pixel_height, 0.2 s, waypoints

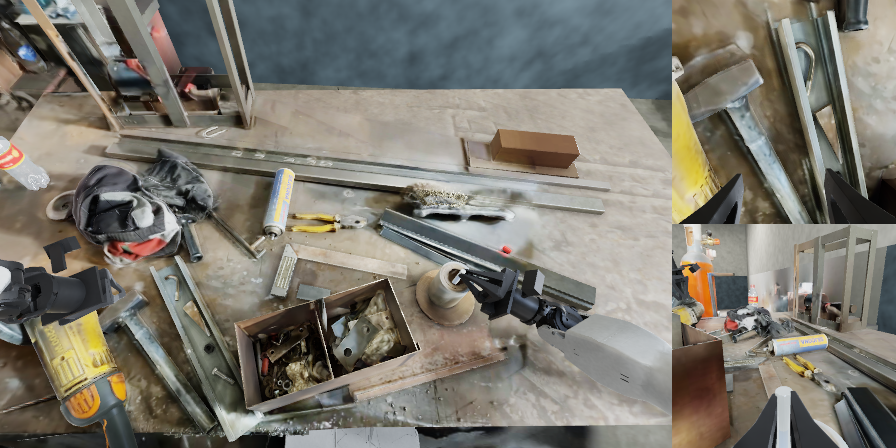R 275 651 277, -87 -17 45, 46 1 89, 8. L -441 621 215, 6 96 27, 92 -16 35, 50. Base. Head 0 58. Camera 807, 0 85 53, 100 0 0

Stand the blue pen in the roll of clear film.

R469268161503502500492 L108298186500500500501 B500500500 E500501
